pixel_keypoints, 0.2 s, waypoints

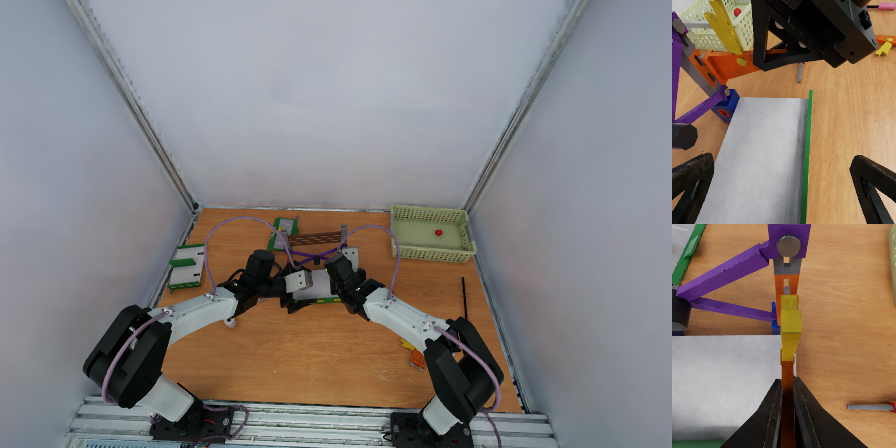R 31 156 868, -4 -9 99, 100 -5 4, 7. L -78 190 838, 81 12 57, 21 85 -48, 92. Camera 895, 0 -63 -77

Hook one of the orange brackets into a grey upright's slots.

R513592499506574499512573499 L437594500478623498472566503
